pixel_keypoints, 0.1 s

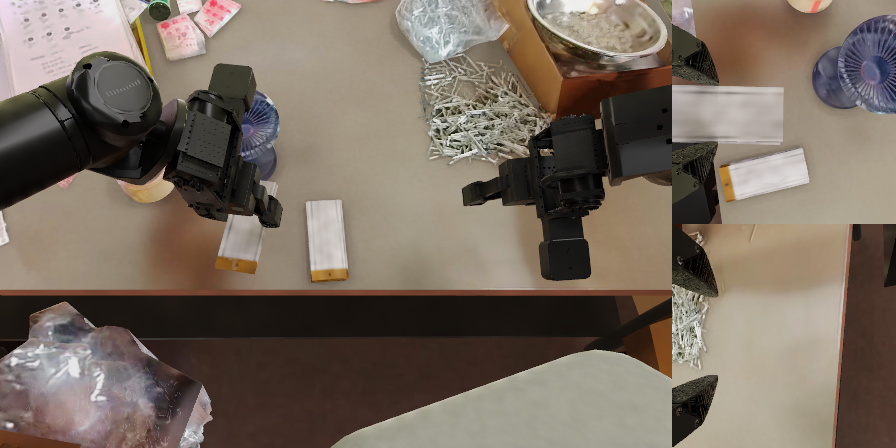R 253 -39 797, -2 12 99, -100 7 -3, 77. L -132 -6 751, 3 29 96, 99 13 -7, 57. Camera 815, 0 -45 -89

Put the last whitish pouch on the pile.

R691441500692460500630466500 L403451508440497507400491505
